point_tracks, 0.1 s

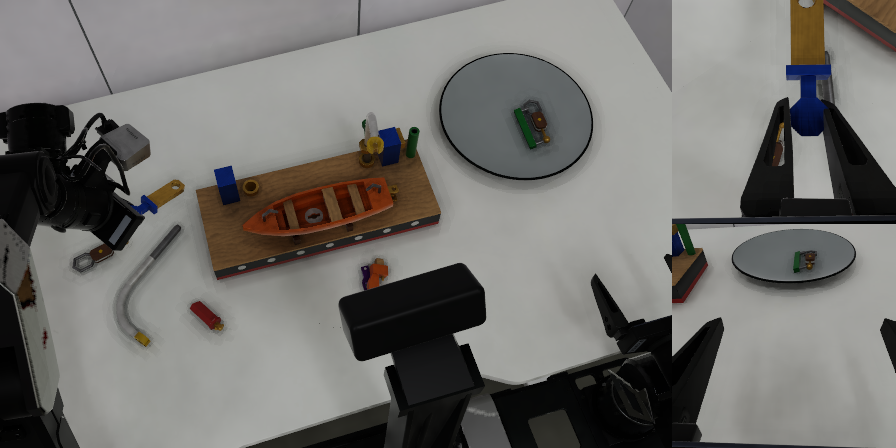R 360 62 870, -29 -82 50, 96 -23 17, 96. L -259 -15 925, 30 7 95, 76 59 -28, 22. Camera 902, 0 -45 -89
0: (689.8, 367.6, 0.811)
1: (593.3, 287.6, 0.860)
2: (679.4, 263.9, 0.880)
10: (71.2, 203.8, 0.811)
11: (143.5, 222.3, 0.920)
12: (121.1, 202.8, 0.931)

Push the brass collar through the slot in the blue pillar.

10: (64.7, 195.1, 0.822)
11: (137.7, 213.8, 0.928)
12: (129.1, 203.5, 0.935)
